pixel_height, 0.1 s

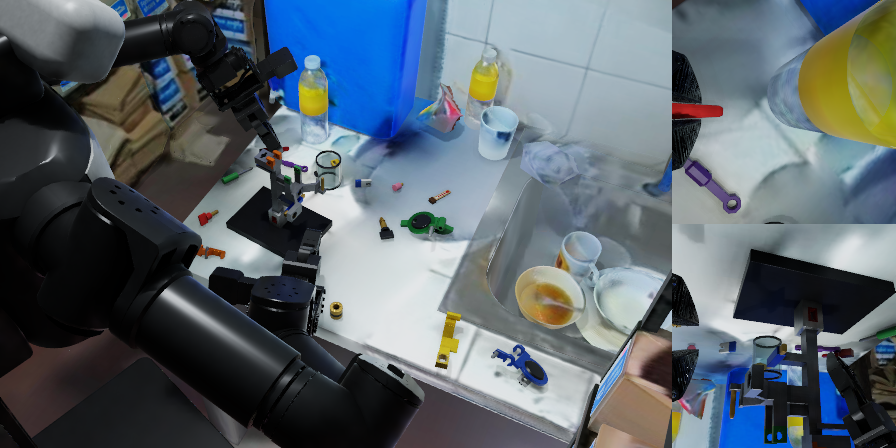R -35 965 794, 14 41 90, 11 -91 40, 17. L -124 1055 1127, 37 92 14, 36 0 -93, 11. Camera 1068, 0 76 65, 100 0 0

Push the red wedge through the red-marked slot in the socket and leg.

R315242103500500500501 L277147012501500501489
